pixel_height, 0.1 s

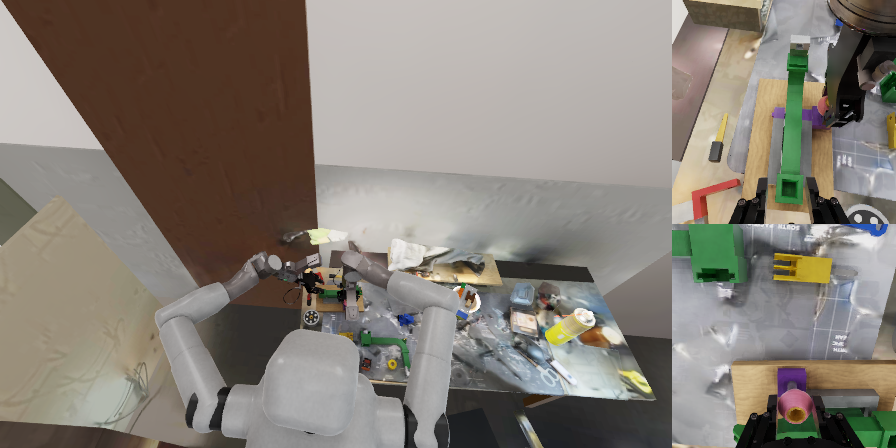R 71 1124 552, 0 100 -1, -100 0 -1, 32. L -40 1083 600, 71 70 7, 11 0 -99, 34. Camera 1193, 2 76 65, 100 -2 0

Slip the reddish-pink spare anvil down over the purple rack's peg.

R348302066500500499498 L321286109500500500501
